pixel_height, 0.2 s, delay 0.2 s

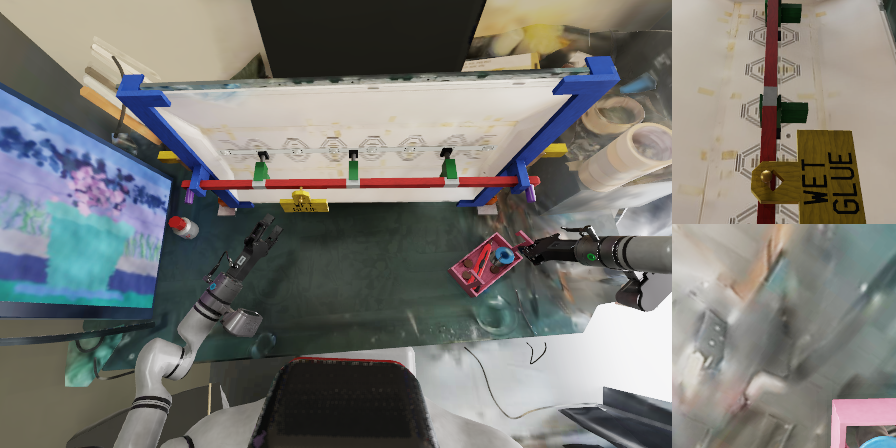R 412 669 176, -21 93 30, -81 0 -58, 6. L -178 576 212, 54 0 84, 0 100 0, 65. Camera 750, -6 94 35, 100 6 0

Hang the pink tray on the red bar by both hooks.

R529246096501500500494 L273226175500500500501
